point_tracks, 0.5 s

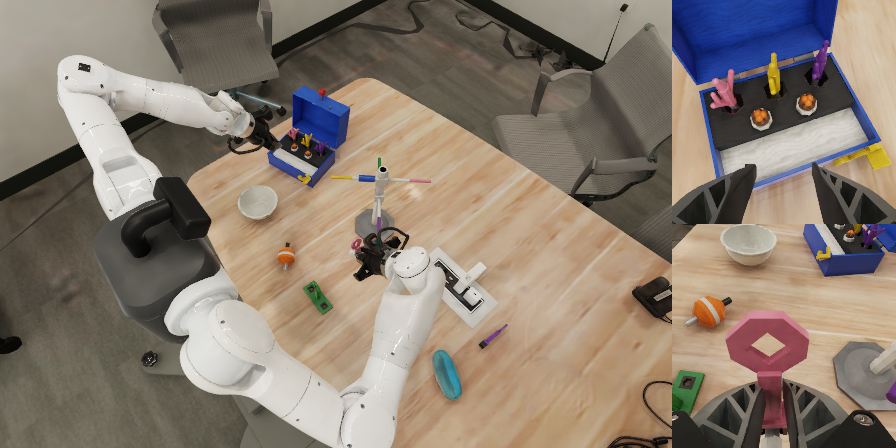R 64 78 1068, -46 -13 88, 72 -63 28, 12. L -194 -264 1299, 47 13 87, 58 70 -42, 35. Camera 1146, 0 -51 -86
0: (385.9, 263.2, 0.963)
1: (356.0, 257.4, 1.063)
2: (364.4, 249.6, 1.072)
10: (252.1, 130.2, 1.194)
11: (280.7, 147.8, 1.288)
12: (271.8, 137.5, 1.310)

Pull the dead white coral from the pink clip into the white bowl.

0: (385.7, 263.2, 0.963)
1: (357.4, 256.1, 1.065)
2: (362.7, 251.2, 1.071)
10: (254.0, 138.0, 1.173)
11: (284.0, 156.9, 1.261)
12: (276.8, 144.6, 1.286)
